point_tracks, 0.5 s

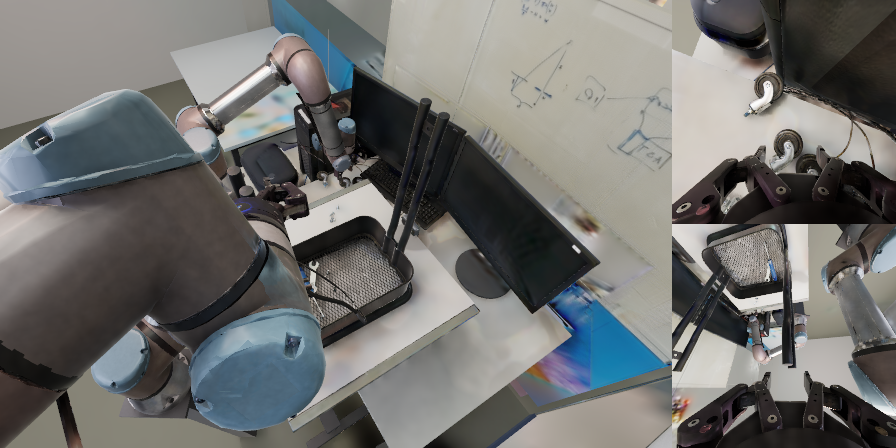R -123 -44 463, -26 -43 87, -96 23 -17, 55. L 46 -245 1715, 0 59 81, 64 -62 45, 80. Camera 941, 0 -58 -81
0: (248.8, 230.6, 0.359)
1: (272.8, 185.6, 0.470)
2: (217.2, 197.5, 0.457)
10: (345.8, 157.3, 1.618)
11: (351.3, 169.6, 1.738)
12: (338.8, 180.8, 1.692)

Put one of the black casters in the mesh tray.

0: (248.9, 230.8, 0.359)
1: (272.7, 185.7, 0.470)
2: (217.4, 197.6, 0.457)
10: (345.7, 165.4, 1.660)
11: (351.1, 176.9, 1.780)
12: (338.9, 187.9, 1.734)
